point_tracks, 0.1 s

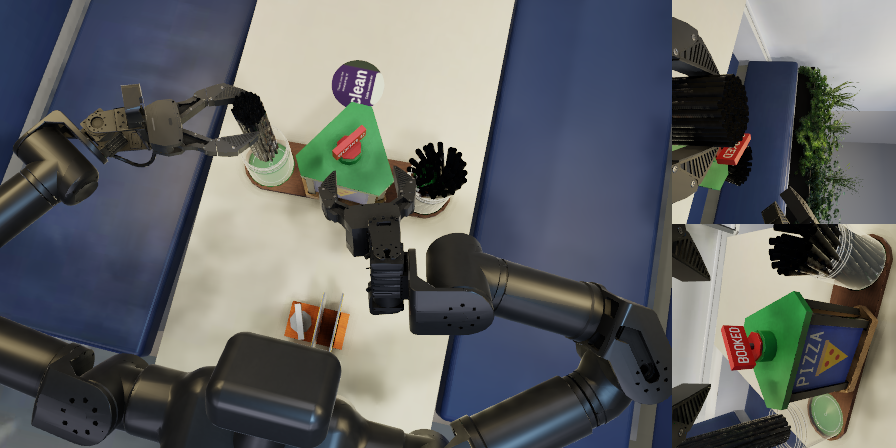R 47 -85 953, -4 -64 77, -100 8 1, 94. L -146 -186 996, 96 -18 20, 21 96 -17, 66. Camera 1259, -1 -17 -98
0: (371.1, 218.1, 0.861)
1: (398.9, 169.6, 0.952)
2: (330.3, 175.4, 0.954)
10: (181.5, 126.5, 0.973)
11: (256.4, 139.8, 0.989)
12: (247.3, 93.8, 1.004)

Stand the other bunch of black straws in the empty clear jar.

0: (371.0, 218.2, 0.861)
1: (398.8, 169.6, 0.953)
2: (330.2, 175.4, 0.954)
10: (186.9, 132.5, 1.006)
11: (258.0, 138.5, 1.025)
12: (251.8, 107.4, 1.035)
